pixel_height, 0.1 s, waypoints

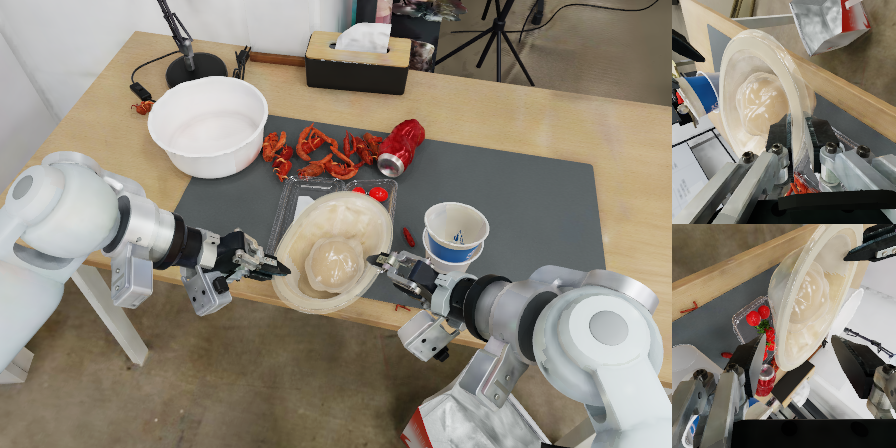R 70 568 336, -50 61 61, -66 -73 18, 59. L -74 607 356, 70 70 17, -70 71 -8, 9. Camera 749, 0 81 59, 100 0 0

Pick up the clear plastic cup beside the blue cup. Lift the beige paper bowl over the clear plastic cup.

R394270181477498508491 L282274142500500500491
